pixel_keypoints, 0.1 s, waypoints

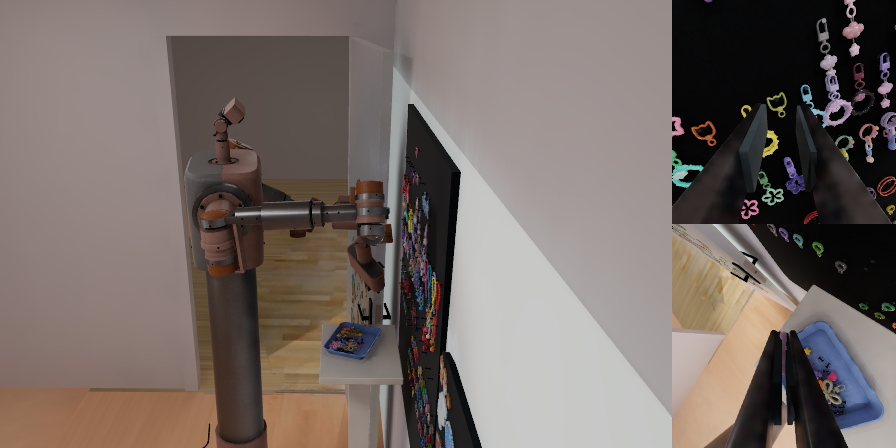R 106 198 1938, 12 56 82, 57 63 -52, 2. L 155 -34 1928, 97 4 -22, -19 62 -76, 20. Camera 2194, 0 -94 -34

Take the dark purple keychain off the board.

R531599515529623513530628515 L524451479562454493561450492
